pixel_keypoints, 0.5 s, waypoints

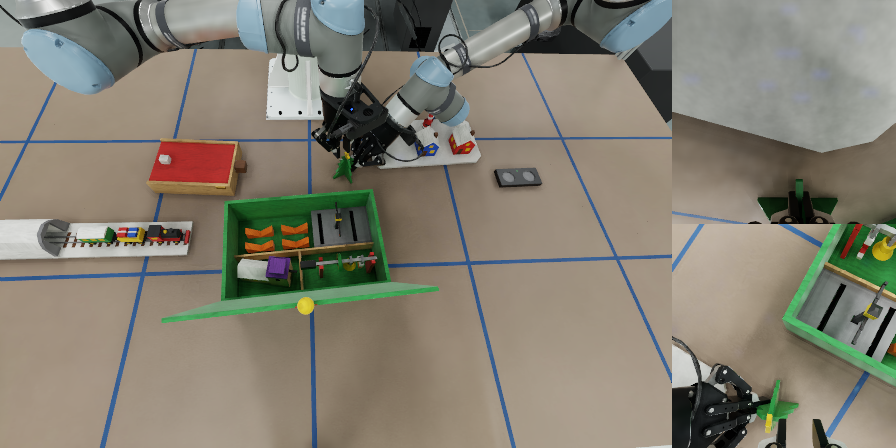R 13 -174 694, 3 46 89, -82 52 -24, 26. L 46 -162 834, -60 59 54, 49 80 -34, 6. Camera 707, 5 -42 -91

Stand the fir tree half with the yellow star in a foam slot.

R518322550522374546504385545 L545366500517418502515411498
